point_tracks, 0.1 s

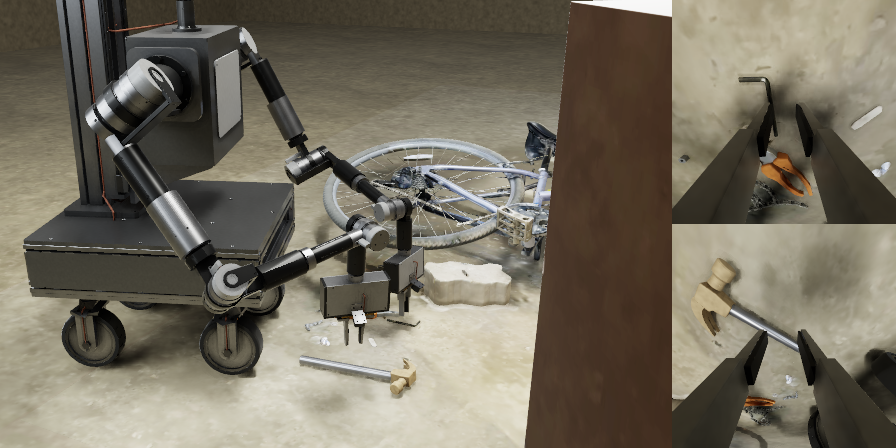R 41 267 1719, -2 90 44, -97 9 -22, 26. L 186 234 2024, 3 95 31, -53 28 -80, 19. Camera 970, 0 -94 -34
0: (355.1, 294.5, 1.666)
1: (363.1, 337.6, 1.724)
2: (343.9, 340.0, 1.714)
10: (404.2, 268.6, 1.987)
11: (400.8, 312.1, 2.008)
12: (407.4, 306.8, 2.040)

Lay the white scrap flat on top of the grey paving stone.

0: (355.5, 295.8, 1.663)
1: (363.4, 339.0, 1.721)
2: (343.9, 341.3, 1.711)
10: (393.4, 269.2, 1.972)
11: (390.0, 313.5, 1.989)
12: (399.5, 309.3, 2.016)
